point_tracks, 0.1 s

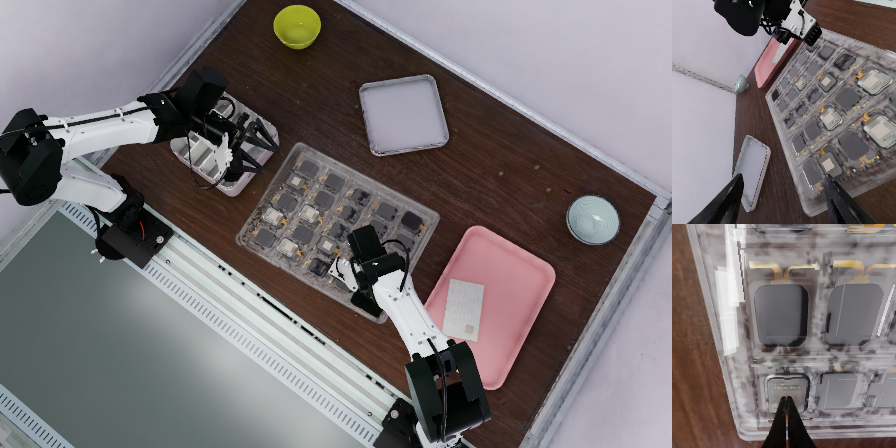R 80 150 1149, -1 27 96, 49 -84 24, 2. L -141 -134 1102, 82 48 30, -55 57 61, 64. Camera 1175, 0 -28 -96
0: (377.6, 284.8, 1.034)
1: (370.7, 298.4, 1.147)
2: (375.5, 289.6, 1.152)
10: (215.0, 128.0, 1.065)
11: (257.8, 171.7, 1.127)
12: (277.0, 145.7, 1.076)

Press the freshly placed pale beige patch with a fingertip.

0: (377.8, 288.0, 1.044)
1: (372.0, 303.5, 1.155)
2: (376.9, 294.5, 1.161)
10: (215.0, 128.0, 1.065)
11: (257.7, 171.8, 1.128)
12: (277.1, 145.6, 1.076)
